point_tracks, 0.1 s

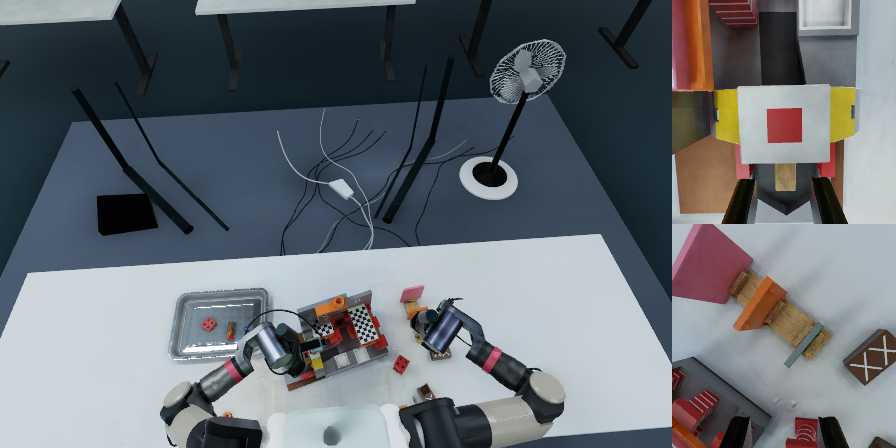R 289 343 1290, -1 27 96, 76 62 -16, 40. L -121 452 1319, 26 47 84, 33 78 -54, 34. Camera 1426, -2 -57 -82
0: (433.7, 328.6, 1.175)
1: (417.2, 322.9, 1.295)
2: (431.9, 335.1, 1.286)
10: (286.7, 352.2, 1.218)
11: (302.1, 367.3, 1.305)
12: (297.5, 351.8, 1.334)

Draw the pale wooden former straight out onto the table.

0: (433.7, 328.7, 1.175)
1: (417.3, 323.0, 1.295)
2: (431.8, 335.1, 1.286)
10: (287.7, 352.9, 1.225)
11: (302.9, 367.8, 1.311)
12: (298.4, 352.5, 1.340)
